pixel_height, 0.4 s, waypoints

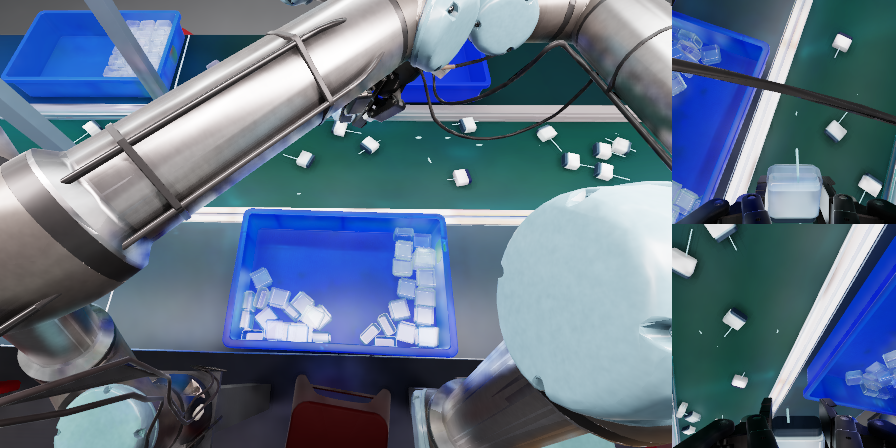R 30 507 466, -61 77 -19, 29 -1 -96, 43. L 4 483 459, -17 98 -5, -29 0 96, 44. Camera 765, -1 91 41, 100 1 0

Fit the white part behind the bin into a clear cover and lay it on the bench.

R354112263501500501460 L343107282500500499532
